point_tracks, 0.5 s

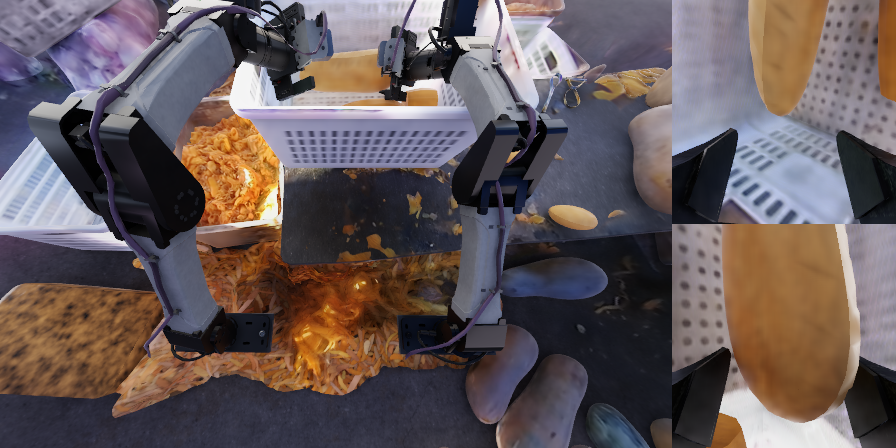R 130 -409 590, -77 -30 56, 1 -89 -46, 87. L -92 -368 519, 54 -35 77, 14 94 32, 87. Camera 564, 0 -32 -95
0: (429.3, 67.7, 0.523)
1: (382.2, 95.2, 0.615)
2: (386.7, 47.2, 0.566)
10: (255.5, 56.5, 0.427)
11: (301.4, 94.1, 0.536)
12: (292.4, 41.4, 0.501)

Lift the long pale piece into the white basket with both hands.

0: (431.0, 61.8, 0.509)
1: (381.7, 89.7, 0.598)
2: (385.1, 38.9, 0.540)
10: (256.2, 57.0, 0.429)
11: (301.8, 94.5, 0.538)
12: (293.0, 42.0, 0.504)
